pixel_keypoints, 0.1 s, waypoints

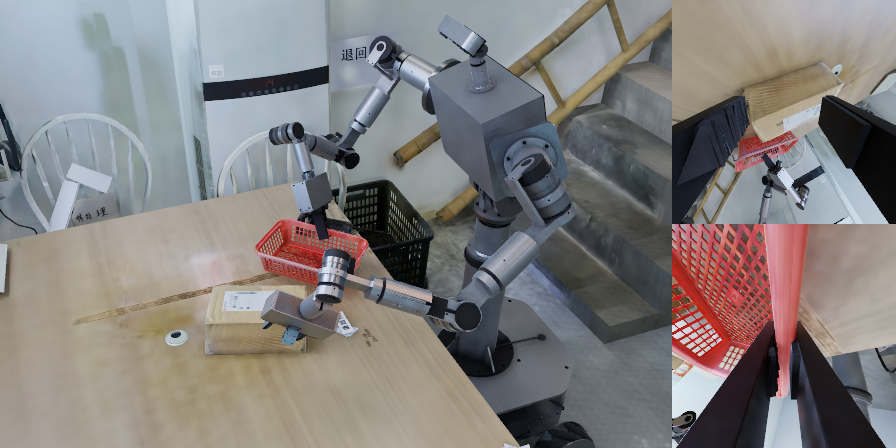R -33 27 2036, 26 95 16, 39 -25 89, 7. L -116 228 1601, -35 33 88, -90 -36 -22, 65. Camera 1259, 0 -83 -56

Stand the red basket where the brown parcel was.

R480458502491519505493517501 L465636503430646502466664502
